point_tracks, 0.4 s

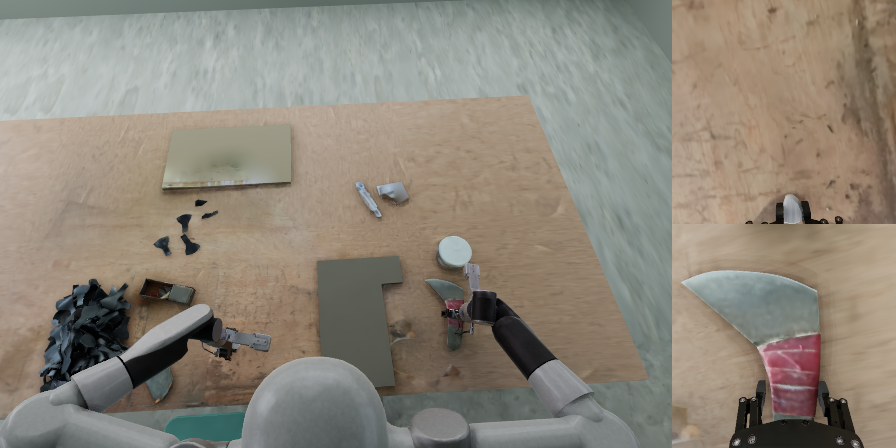R 389 301 1176, 3 33 95, 98 16 -9, 57. L -324 384 1142, 7 48 88, -13 88 -47, 20. Camera 1216, 0 -46 -89
0: (467.2, 313.3, 1.063)
1: (443.8, 314.5, 1.180)
2: (467.9, 319.0, 1.173)
10: (220.0, 338.3, 1.037)
11: (231.7, 352.4, 1.133)
12: (234.9, 339.4, 1.151)

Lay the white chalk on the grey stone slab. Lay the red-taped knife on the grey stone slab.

0: (468.3, 311.7, 1.055)
1: (451.0, 313.9, 1.170)
2: (462.5, 316.1, 1.167)
10: (219.5, 337.6, 1.033)
11: (232.1, 348.4, 1.134)
12: (233.7, 341.8, 1.143)
